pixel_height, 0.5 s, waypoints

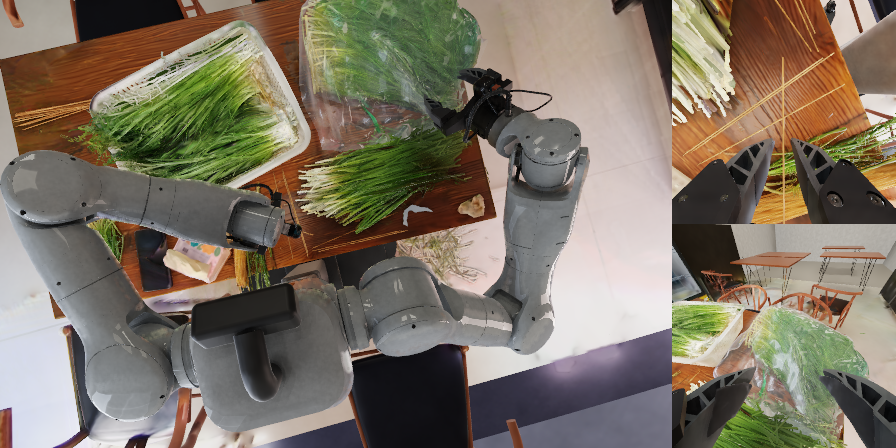R 219 751 284, -47 58 66, 81 -1 58, 79. L -152 984 24, 0 100 0, -28 0 -96, 20. Camera 1019, 0 100 2, 100 0 0

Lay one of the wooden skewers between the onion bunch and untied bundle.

L276225017499498499501
